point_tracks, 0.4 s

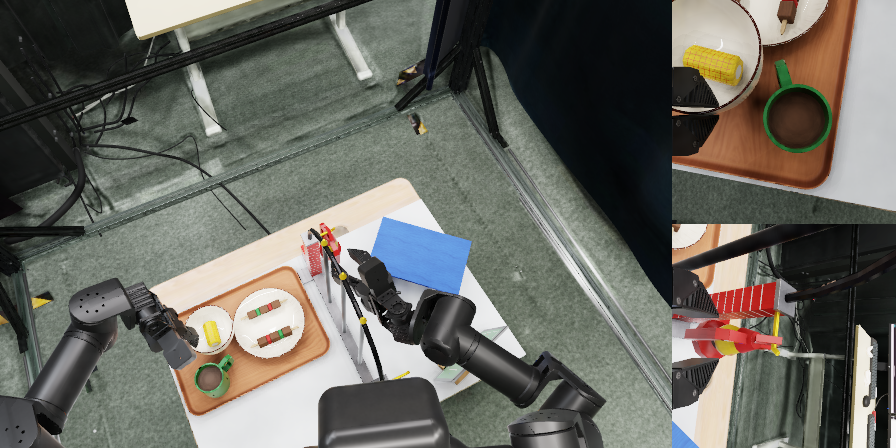R 19 84 1280, -48 -41 77, 82 -52 23, 40. L -344 281 1277, 15 40 90, -80 59 -13, 7. Camera 1359, -2 -44 -90
0: (371.2, 285.2, 1.187)
1: (333.6, 266.7, 1.273)
2: (354.3, 253.1, 1.287)
10: (167.9, 332.2, 1.168)
11: (184.9, 347.0, 1.275)
12: (194.4, 340.0, 1.279)

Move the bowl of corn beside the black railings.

0: (372.0, 285.8, 1.188)
1: (334.5, 267.5, 1.274)
2: (355.4, 253.7, 1.288)
10: (196.2, 324.8, 1.161)
11: (212.6, 340.7, 1.266)
12: (220.1, 336.1, 1.268)
